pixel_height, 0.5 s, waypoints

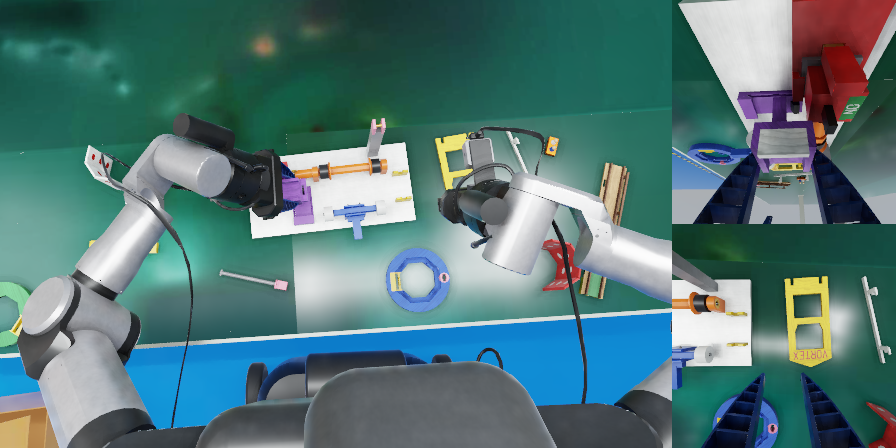R 228 920 191, -4 94 34, 99 0 11, 36. L -82 977 216, 50 87 5, -11 1 99, 45. Camera 1071, 0 99 15, 100 0 0

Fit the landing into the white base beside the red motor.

R461197151500500500501 L293191092499500500521
